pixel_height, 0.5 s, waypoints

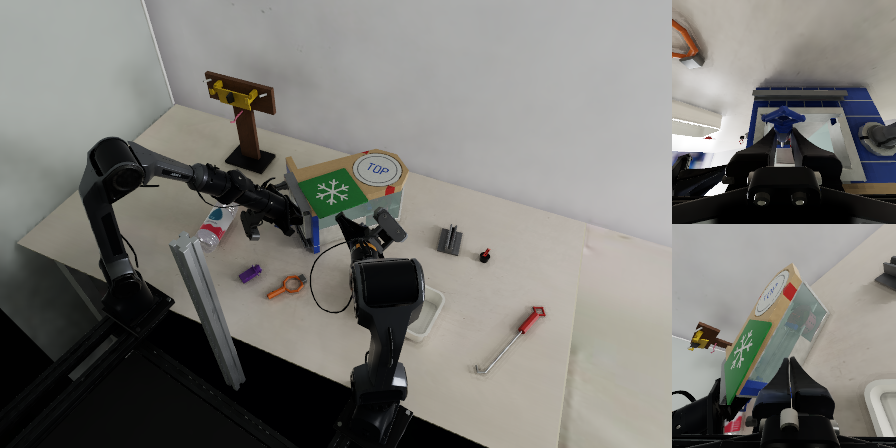R 61 848 734, 0 41 91, 64 70 -31, 0. L -92 896 806, 63 74 25, -36 -1 93, 17. Camera 993, 0 75 66, 100 0 0

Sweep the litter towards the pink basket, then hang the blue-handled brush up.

R361228145 L277219110502500499483
